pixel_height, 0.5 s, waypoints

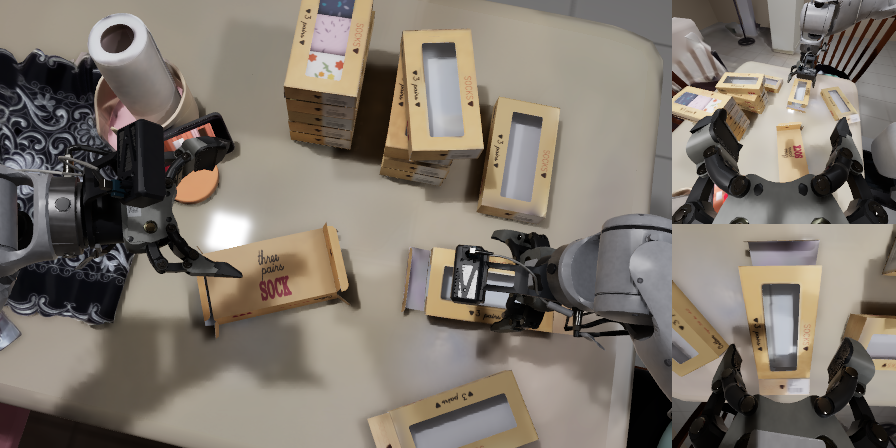R 223 823 126, -33 94 9, 15 -4 99, 121. L -99 595 167, 96 26 12, 13 0 -99, 121. Camera 884, 0 97 25, 100 0 0

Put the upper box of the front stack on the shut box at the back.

R489289018499500500500 L240210289500500500500
